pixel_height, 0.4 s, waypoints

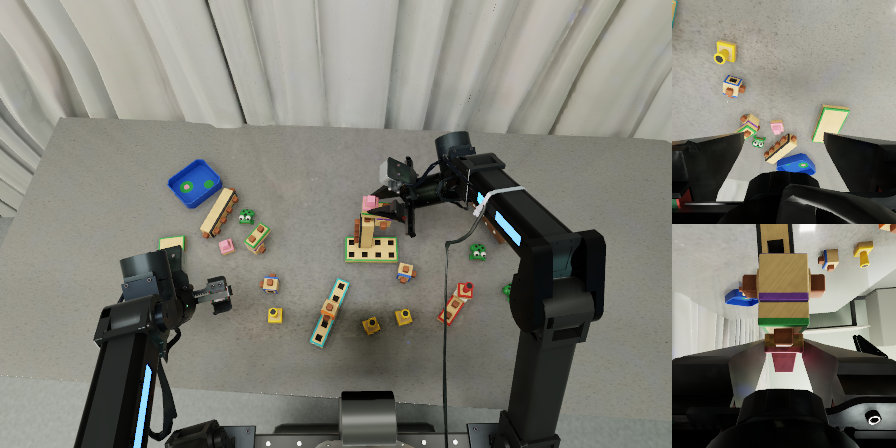R 61 723 389, -87 49 3, -7 -8 -99, 31. L -276 731 198, -5 92 39, -97 5 -23, 80. Camera 936, -2 90 43, 100 2 0

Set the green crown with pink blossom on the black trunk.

R372207203506494495469 L183304204492492504502
